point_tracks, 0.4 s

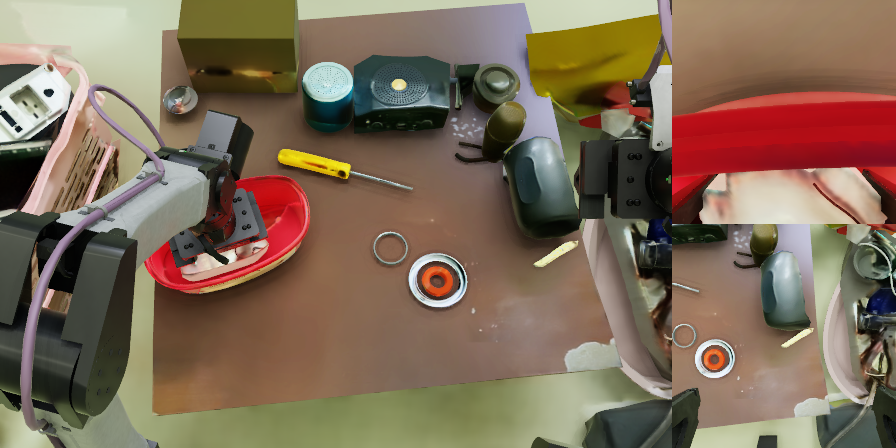R 284 -42 623, 1 -6 100, 100 0 -1, 90. L -161 22 896, -7 27 96, 94 -32 16, 71. Camera 852, 1 -40 -92
0: (700.8, 179.4, 0.503)
1: (574.3, 180.4, 0.623)
2: (688.4, 180.2, 0.622)
10: (210.2, 215.6, 0.781)
11: (251.4, 229.7, 0.903)
12: (188.4, 250.6, 0.889)

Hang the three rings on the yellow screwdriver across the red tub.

0: (700.8, 179.4, 0.503)
1: (574.3, 180.5, 0.623)
2: (688.3, 180.2, 0.622)
10: (203.1, 197.2, 0.734)
11: (240.5, 217.7, 0.855)
12: (189.5, 234.5, 0.844)
